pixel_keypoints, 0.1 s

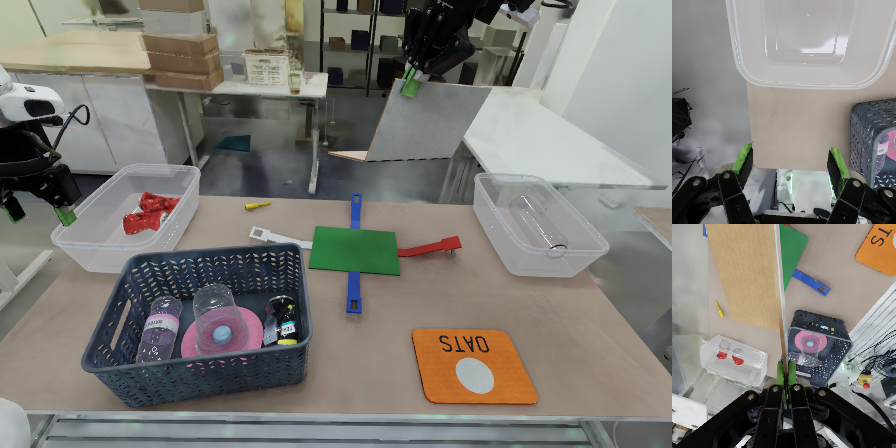R 106 -200 480, -37 70 61, 37 71 -59, 5. L -482 -7 549, -5 79 61, 100 4 2, 73. Camera 555, 5 -79 -61

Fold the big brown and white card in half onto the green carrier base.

R617164530571297525580305534 L171394500240496500180492500
